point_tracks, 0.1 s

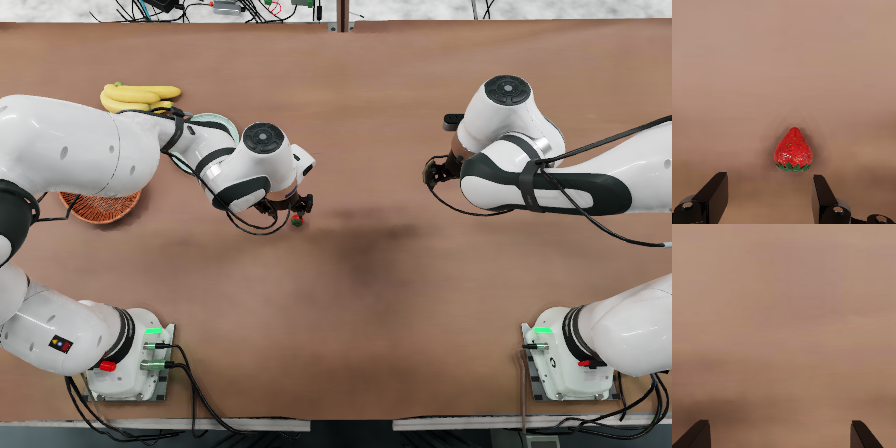R 273 -89 959, 1 34 94, 100 -1 -1, 89. L -122 -24 1022, 2 35 94, 100 -2 -1, 60. Camera 1024, -1 -35 -94
0: (464.6, 162.1, 0.847)
1: (427.3, 186.9, 0.960)
2: (473.2, 186.2, 0.959)
10: (281.3, 195.1, 0.909)
11: (303.7, 214.3, 1.022)
12: (272.6, 215.0, 1.022)

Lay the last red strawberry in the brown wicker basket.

0: (464.6, 162.1, 0.847)
1: (427.4, 186.9, 0.960)
2: (473.2, 186.2, 0.959)
10: (290.7, 195.2, 0.921)
11: (311.7, 214.2, 1.033)
12: (280.7, 215.1, 1.033)
